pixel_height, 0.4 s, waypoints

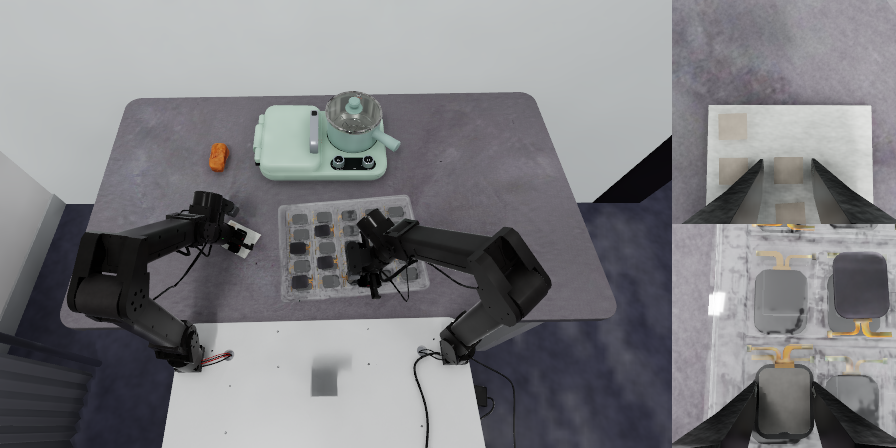R 63 893 338, -42 91 -5, -12 0 99, 34. L -258 901 448, 18 91 37, 90 0 -44, 29. Camera 916, 1 88 48, 100 -2 0

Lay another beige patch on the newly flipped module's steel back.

R355275022500500500515 L235237015500500500481
